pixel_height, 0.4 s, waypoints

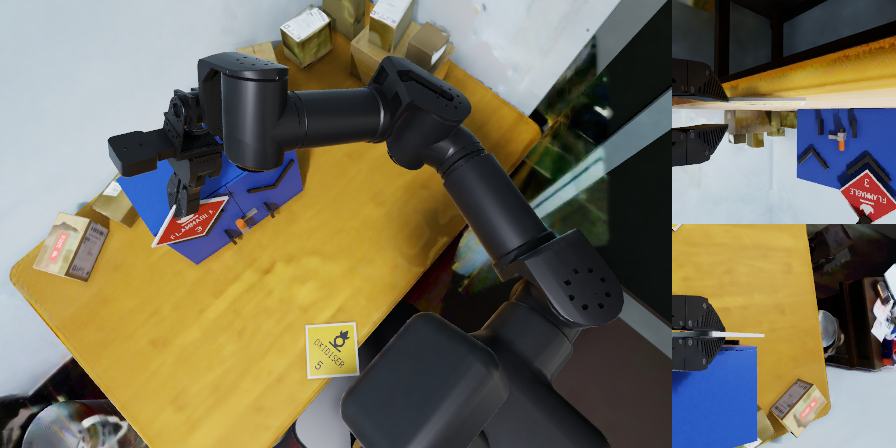R -278 700 252, -40 87 -30, -60 0 80, 5. L 39 1007 -86, -7 0 100, 0 -100 0, 25. Camera 1028, 0 95 31, 100 0 0

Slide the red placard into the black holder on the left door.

R178204318500500500495 L353398021500500500501
